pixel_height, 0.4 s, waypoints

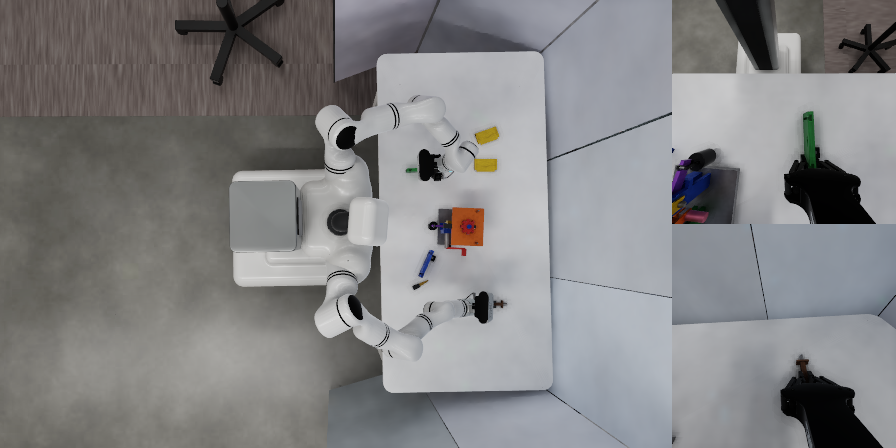R 541 1990 -216, 71 71 -2, -2 0 -100, 9. L 336 1986 247, -13 99 -1, -4 0 100, 10. Camera 2007, 0 100 3, 100 0 0

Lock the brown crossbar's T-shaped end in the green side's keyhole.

R494306068495487500491 L434172070492489497490
